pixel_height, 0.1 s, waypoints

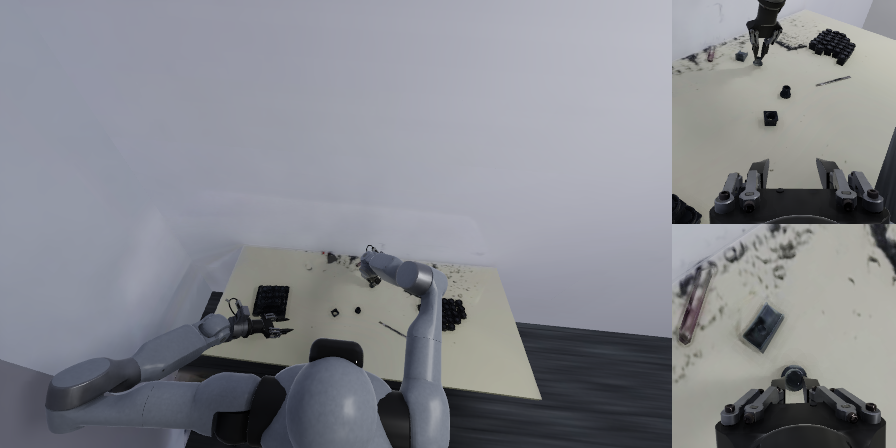R 226 1235 674, 16 97 20, 76 0 -65, 18. L -154 1105 411, 77 58 27, 44 -18 -88, 50. Camera 1266, 3 76 65, 100 -3 0

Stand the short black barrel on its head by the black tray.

R372284026499500501493 L289325161499500500500
